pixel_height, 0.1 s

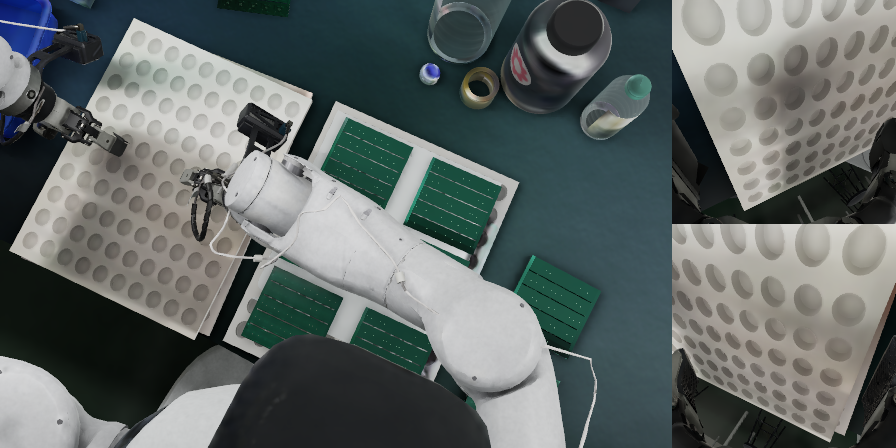R -167 1192 226, -39 90 19, 82 43 -39, 119. L -355 1192 313, 40 90 -18, 81 -44 -39, 120. Camera 1255, 0 99 15, 100 0 0

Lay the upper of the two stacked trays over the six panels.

R222199047500500500501 L098141047500500500501
